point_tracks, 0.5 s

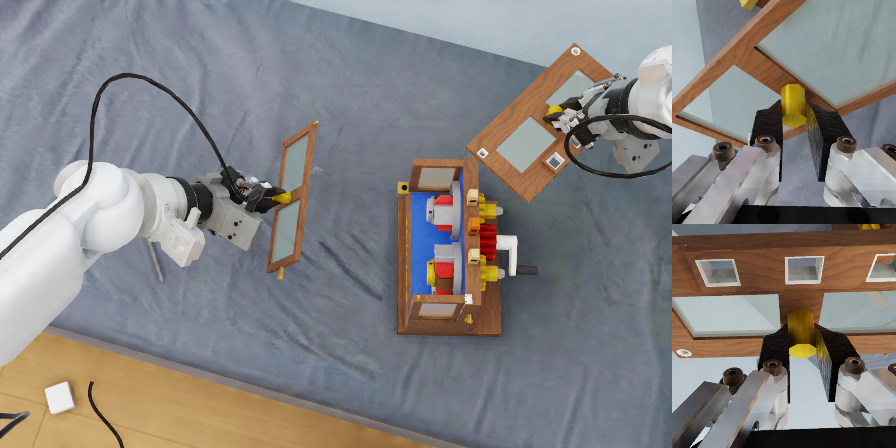R 266 -133 1223, -35 -6 93, -71 66 -23, 16. L -79 -38 1352, 65 -8 76, -40 82 42, 15. Camera 1417, 0 -32 -95
0: (613.0, 110.4, 1.110)
1: (562.8, 106.1, 1.227)
2: (543.4, 124.8, 1.219)
10: (212.6, 201.6, 1.261)
11: (273.3, 206.8, 1.360)
12: (282.9, 185.4, 1.345)

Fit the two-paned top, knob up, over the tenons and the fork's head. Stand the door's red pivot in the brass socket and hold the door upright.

0: (594.2, 113.1, 1.101)
1: (533.5, 118.8, 1.212)
2: (525.2, 131.3, 1.207)
10: (252.3, 222.3, 1.258)
11: (324.5, 219.0, 1.338)
12: (328.2, 206.1, 1.329)
